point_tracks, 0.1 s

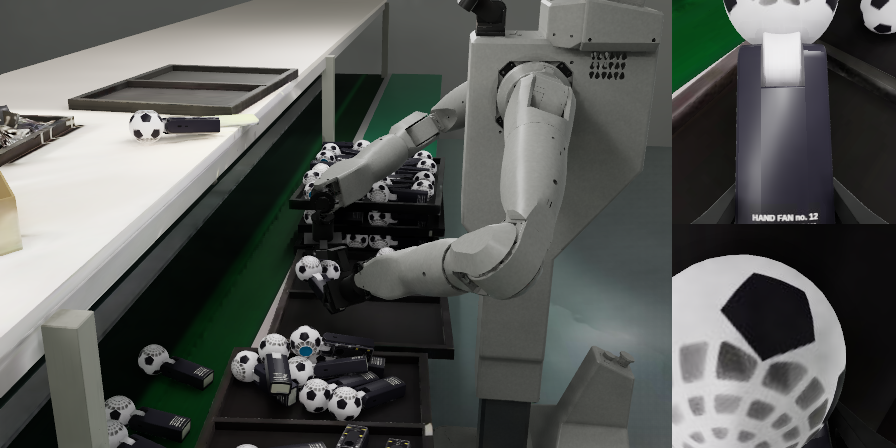R -35 118 2131, 1 90 44, -100 2 -3, 50. L -6 178 1827, -43 32 84, 84 -19 50, 45. Camera 880, 0 -94 -34
0: (322.8, 227.9, 2.078)
1: (336.1, 266.6, 2.132)
2: (310.7, 267.2, 2.130)
10: (356.6, 286.6, 1.726)
11: (344.9, 296.0, 1.843)
12: (321.9, 302.5, 1.811)

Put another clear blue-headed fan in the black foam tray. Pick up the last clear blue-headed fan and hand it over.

0: (322.8, 227.8, 2.078)
1: (339.7, 266.5, 2.132)
2: (307.0, 267.2, 2.130)
10: (356.5, 286.5, 1.726)
11: (337.0, 298.2, 1.832)
12: (329.8, 300.2, 1.822)
